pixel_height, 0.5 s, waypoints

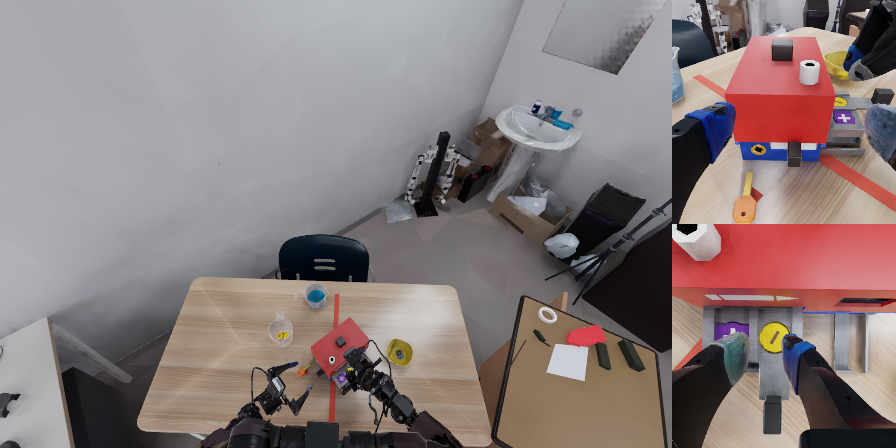R 62 1129 340, -39 78 48, 78 1 63, 20. L -95 1089 311, 78 1 62, 62 0 -78, 80. Camera 1238, 1 74 67, 100 -1 0

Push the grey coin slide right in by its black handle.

R368392099534500526480 L304374149500500500500
